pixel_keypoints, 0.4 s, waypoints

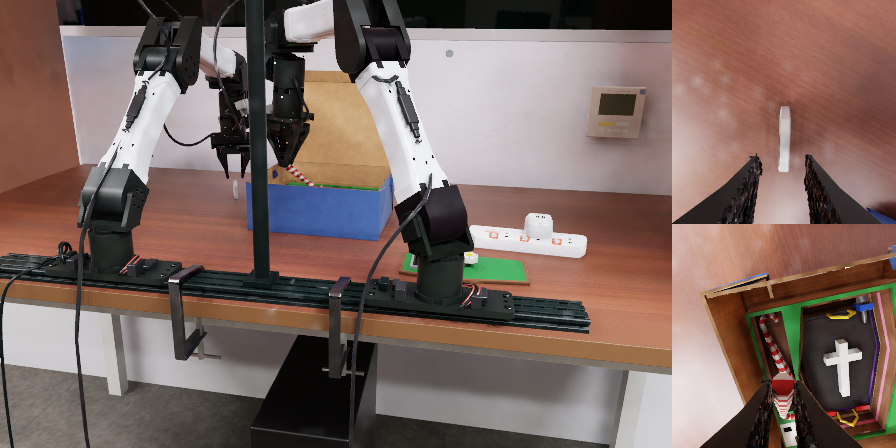R -97 -124 1128, -7 92 39, 43 -33 84, 11. L -237 -120 1360, -5 87 50, 97 -7 21, 27. Camera 367, 1 -95 -31

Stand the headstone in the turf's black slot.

R448335514447429513452425505 L398361505412432505389434504
